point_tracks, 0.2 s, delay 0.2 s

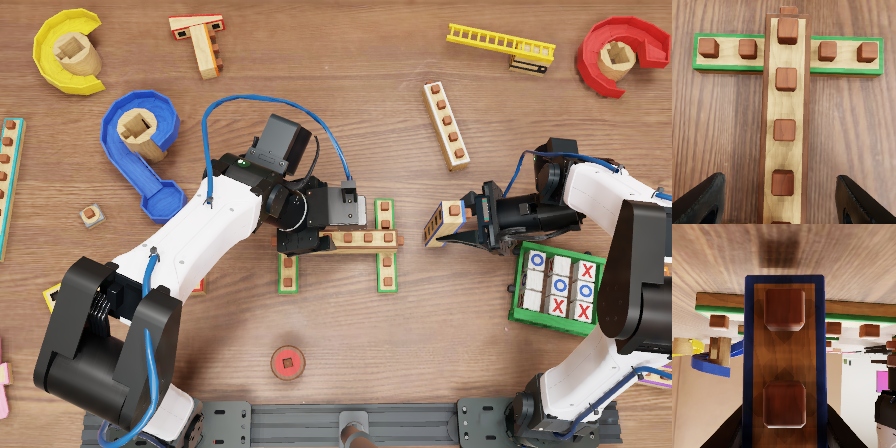R 166 6 872, -88 16 46, 4 97 -25, 31. L -12 9 854, 49 26 83, 3 95 -32, 53. Camera 910, 2 -31 -95
0: (523.6, 215.0, 0.817)
1: (442.1, 211.8, 0.879)
2: (445.1, 244.1, 0.866)
10: (283.2, 207.4, 0.754)
11: (328.7, 253.3, 0.842)
12: (327.3, 207.4, 0.865)

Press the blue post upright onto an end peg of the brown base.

0: (511.9, 221.6, 0.818)
1: (431.8, 227.7, 0.874)
2: (432.7, 240.1, 0.867)
10: (283.4, 207.9, 0.754)
11: (328.8, 254.2, 0.842)
12: (327.6, 207.8, 0.866)
